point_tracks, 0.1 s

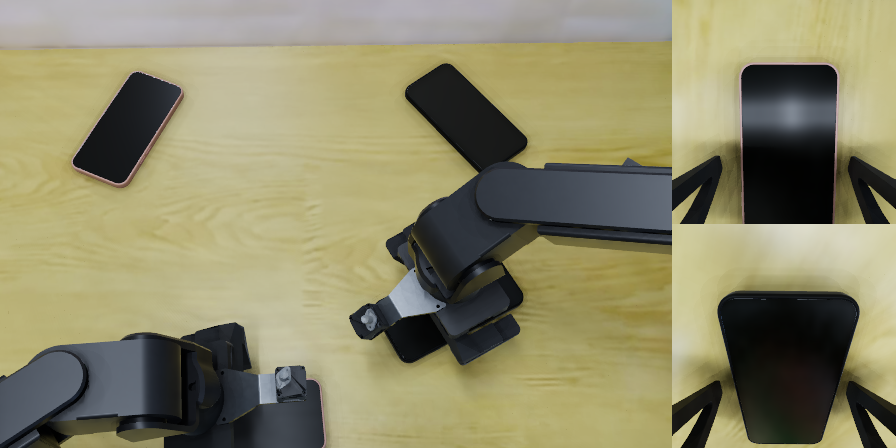R 117 84 788, 8 40 91, -48 -79 39, 99. L -91 188 731, 35 37 86, 10 90 -42, 98. Camera 760, 0 -44 -90
0: (454.5, 263.9, 0.679)
1: (478.6, 351.6, 0.766)
2: (418.3, 258.0, 0.811)
10: (177.5, 396.2, 0.628)
11: (245.6, 480.3, 0.706)
12: (240.0, 357.8, 0.756)

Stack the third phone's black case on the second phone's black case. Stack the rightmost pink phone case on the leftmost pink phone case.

0: (455.3, 263.1, 0.680)
1: (480.0, 351.5, 0.766)
2: (419.2, 256.8, 0.813)
10: (179.6, 397.4, 0.632)
11: (247.7, 483.5, 0.708)
12: (241.5, 360.1, 0.761)
